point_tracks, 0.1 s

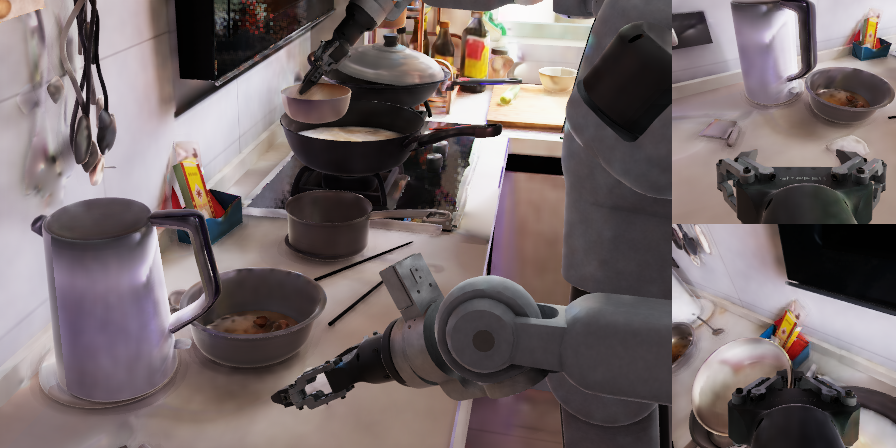R -66 -261 1582, -63 78 -4, -34 -23 91, 6. L -38 180 944, -61 29 74, 68 -30 67, 102. Camera 655, 1 -92 -40
0: (340.6, 42.1, 1.587)
1: (304.1, 90.2, 1.570)
2: (300.0, 89.1, 1.594)
10: (369.9, 361.8, 0.856)
11: (339.0, 357.3, 0.985)
12: (265.1, 401.9, 0.903)

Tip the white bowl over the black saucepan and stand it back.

0: (322.9, 53.5, 1.533)
1: (285.9, 103.6, 1.515)
2: (282.2, 102.7, 1.532)
